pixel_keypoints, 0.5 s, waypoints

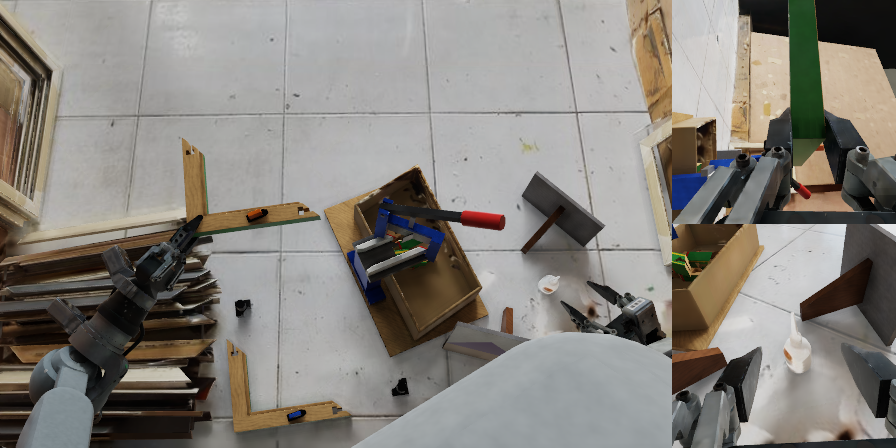R 414 121 1140, -50 -49 72, 82 -53 21, 60. L -208 -1 1012, 60 -77 20, -5 -29 -95, 20. Camera 1190, 0 -37 -93

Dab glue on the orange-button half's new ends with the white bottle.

R779662544709619541741585540 L311593500361497510364503491
